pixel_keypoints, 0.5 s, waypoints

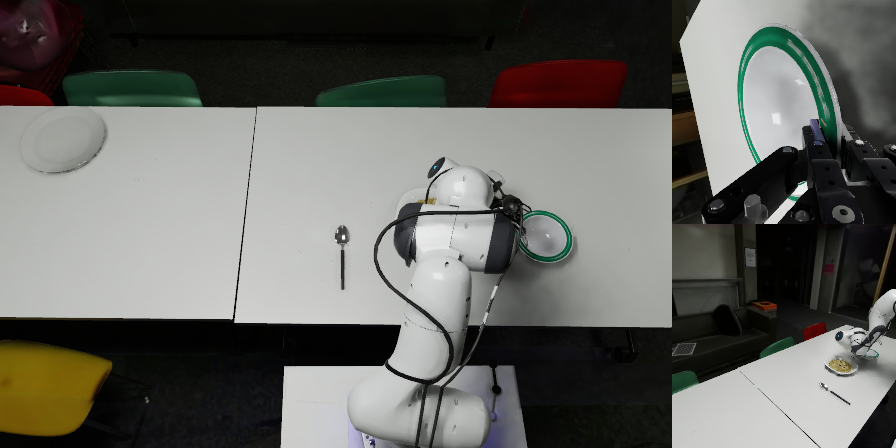R 524 22 1467, 78 49 39, -55 23 80, 13. Camera 1363, -1 -46 -89

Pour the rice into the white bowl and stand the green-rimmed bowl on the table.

R655480501691508493673514508
